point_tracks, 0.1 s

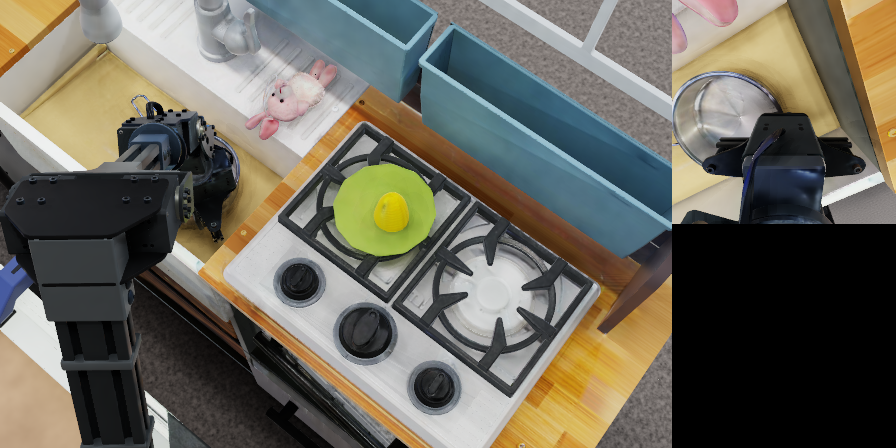R -138 -10 892, 1 45 89, 40 82 -42, 7. Camera 753, 0 -38 -93
0: (187.5, 155.3, 0.785)
1: (202.7, 203.9, 0.898)
2: (211.3, 224.7, 0.886)

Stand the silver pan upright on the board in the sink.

0: (186.2, 159.3, 0.789)
1: (198.2, 200.9, 0.906)
2: (212.8, 235.7, 0.886)
